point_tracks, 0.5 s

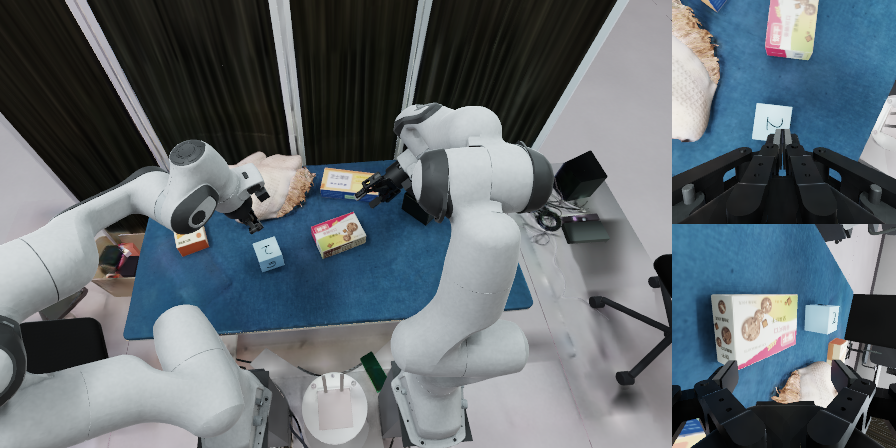R 87 -69 1194, -74 57 35, -55 -22 -81, 85. L -208 2 1033, 22 42 88, 50 73 -48, 1. Camera 1105, -1 -54 -84
0: (396.2, 177.1, 1.152)
1: (372.8, 205.7, 1.236)
2: (355.8, 196.6, 1.152)
10: (236.3, 203.5, 0.927)
11: (258.4, 227.9, 1.028)
12: (255.1, 222.0, 1.038)

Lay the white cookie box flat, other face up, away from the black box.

0: (399.0, 174.5, 1.136)
1: (376.4, 204.8, 1.219)
2: (358.6, 195.4, 1.137)
10: (236.3, 203.9, 0.927)
11: (258.5, 228.1, 1.027)
12: (255.3, 222.4, 1.037)
